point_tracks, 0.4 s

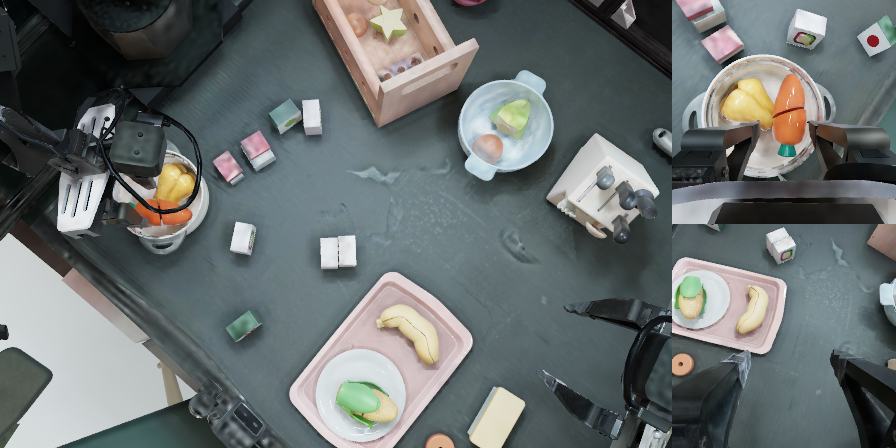R 220 116 528, -63 -23 75, 44 -89 10, 63. L -241 -26 686, 37 36 86, -3 93 -37, 46. Camera 731, -1 -13 -99
0: (699.7, 400.7, 0.439)
1: (544.1, 381.7, 0.524)
2: (578.0, 304.6, 0.533)
10: (71.1, 160.3, 0.583)
11: (141.6, 227.7, 0.673)
12: (150.0, 180.4, 0.698)

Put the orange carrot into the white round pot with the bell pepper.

0: (699.6, 400.9, 0.439)
1: (544.1, 382.0, 0.524)
2: (578.0, 304.6, 0.533)
10: (60.6, 153.4, 0.574)
11: (133.8, 221.8, 0.666)
12: (142.8, 172.9, 0.689)
